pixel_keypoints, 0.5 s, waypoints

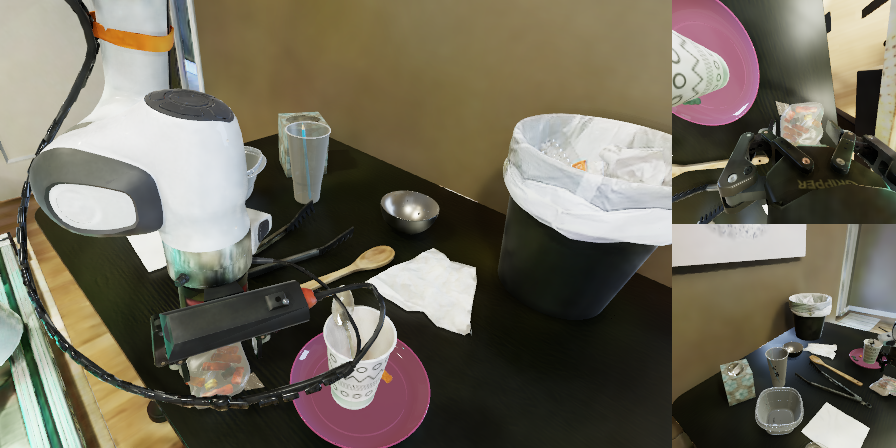R -147 184 536, -7 83 55, -90 19 -40, 88. Camera 498, 5 -83 -56

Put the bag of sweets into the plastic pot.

R373643529424713528340759526
